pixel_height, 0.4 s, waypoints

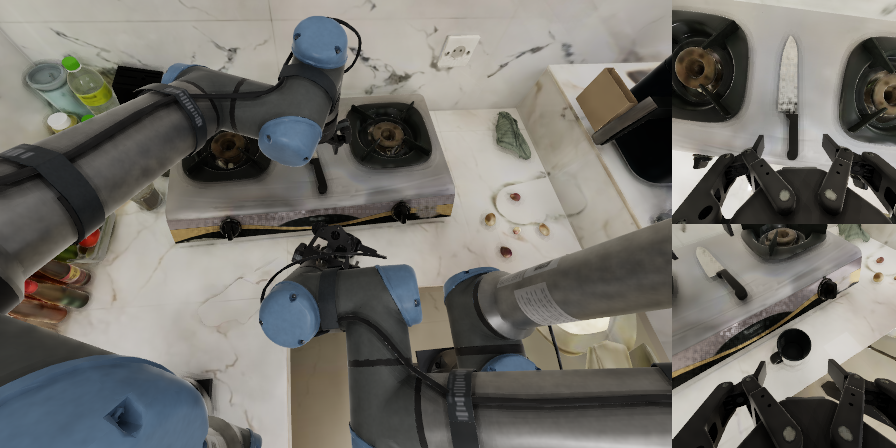R 33 626 213, 24 81 53, 91 0 -40, 87. L -21 564 440, -4 99 16, 96 0 27, 88. Camera 754, 4 91 42, 100 -5 0

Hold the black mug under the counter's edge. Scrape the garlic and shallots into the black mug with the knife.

R340250082501545500501 L316162153500500500460
